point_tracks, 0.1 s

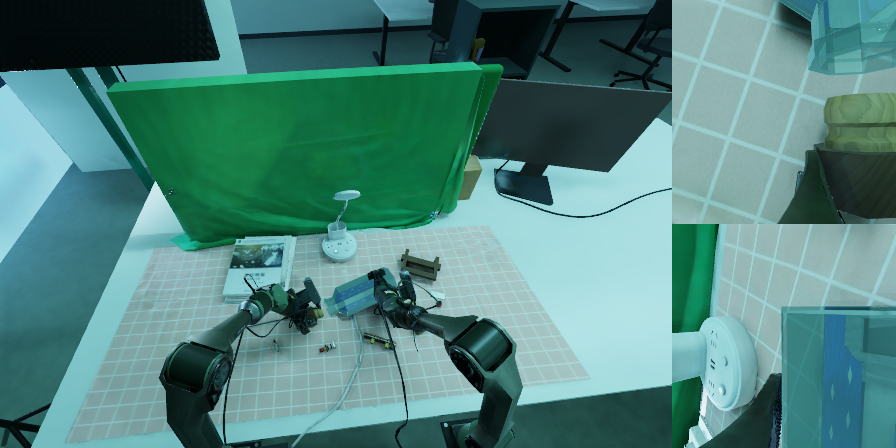R 142 208 963, -7 -9 99, 31 94 11, 92. L -83 286 903, 40 47 79, 41 68 -61, 50. Camera 916, -2 -66 -75
0: (387.5, 298.6, 0.843)
1: (373.5, 270.7, 0.956)
2: (383.3, 301.5, 0.969)
10: (289.2, 306.1, 0.808)
11: (313.5, 325.4, 0.881)
12: (305.6, 306.0, 0.924)

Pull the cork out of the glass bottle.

0: (387.5, 298.6, 0.843)
1: (374.0, 272.5, 0.957)
2: (382.8, 299.8, 0.968)
10: (288.7, 305.9, 0.809)
11: (312.4, 323.0, 0.886)
12: (305.8, 307.2, 0.921)
